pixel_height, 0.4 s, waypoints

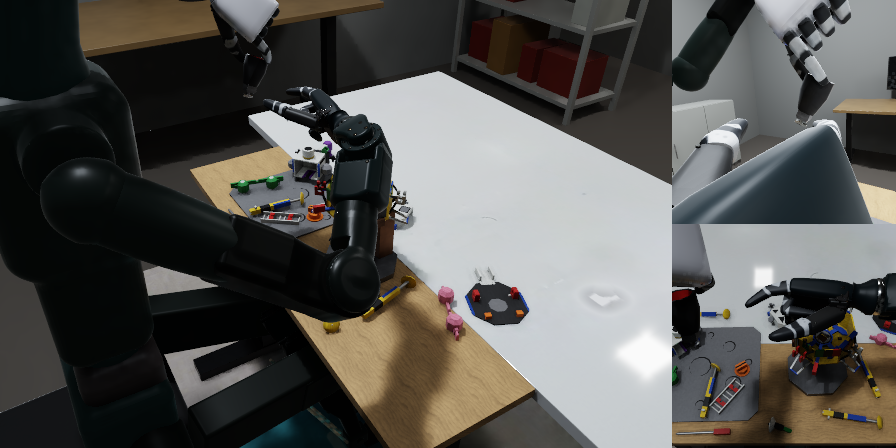R -105 398 940, -85 -16 50, 49 7 87, 61, tips -25 38 215, -19 113 209, -28 67 143, -46 80 131, -69 90 130. L -151 356 1025, 16 94 30, 93 -5 -36, 43, tips 5 61 219, 0 123 214, 16 74 153, 34 84 140, 58 94 142. Camera 747, 0 58 81, 100 1 0

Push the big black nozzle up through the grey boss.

R276069385502490496505t500501500i500500500 L255053405502501497457t500499500i500501500
